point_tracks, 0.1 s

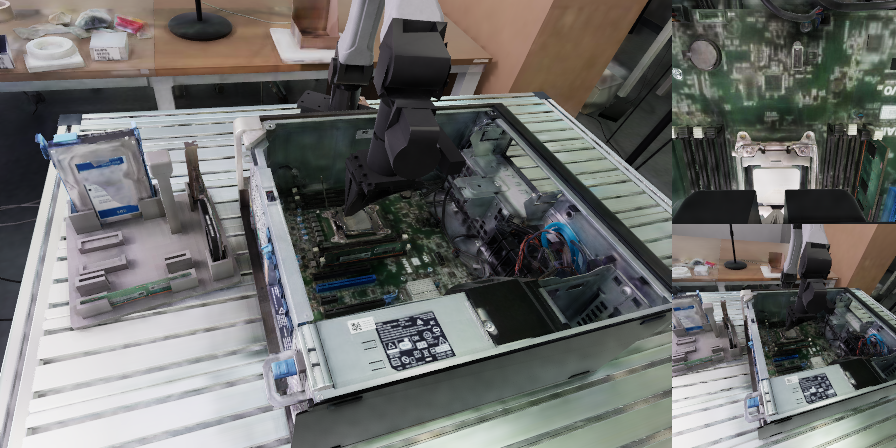R 21 -22 650, -12 67 73, 28 73 -62, 0. Camera 512, 12 -68 -72
0: (361.4, 149.4, 0.562)
1: (347.2, 205.7, 0.656)
2: (350.9, 214.6, 0.644)

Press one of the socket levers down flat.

0: (367.2, 144.0, 0.530)
1: (350.7, 205.2, 0.622)
2: (354.7, 214.4, 0.610)
